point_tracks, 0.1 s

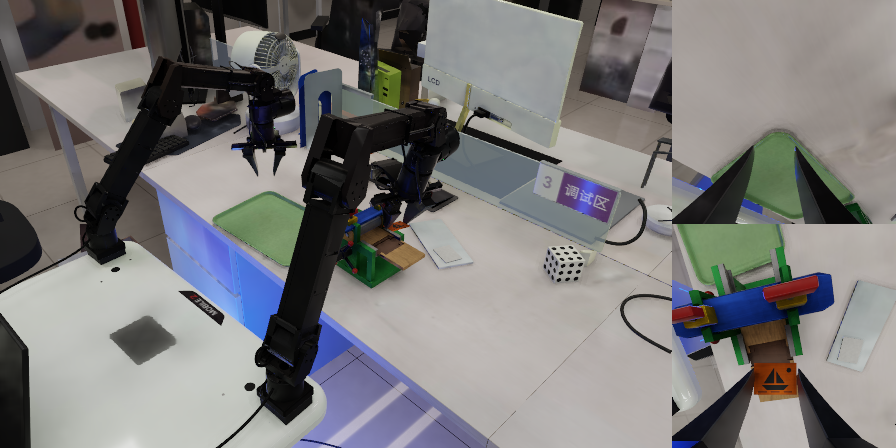R 125 -5 1109, -20 69 69, 86 -22 47, 43. L -187 -141 1459, 0 84 55, 99 -5 9, 40. Camera 754, 0 -83 -55
0: (414.7, 177.1, 1.026)
1: (384.4, 224.8, 1.094)
2: (409.4, 218.0, 1.124)
10: (263.0, 130.0, 1.393)
11: (277.6, 171.1, 1.462)
12: (254.9, 172.2, 1.456)

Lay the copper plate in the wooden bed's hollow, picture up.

0: (411.6, 192.3, 1.032)
1: (386.0, 234.5, 1.111)
2: (392.7, 231.4, 1.122)
10: (263.0, 130.0, 1.393)
11: (277.7, 171.1, 1.462)
12: (254.8, 172.2, 1.456)
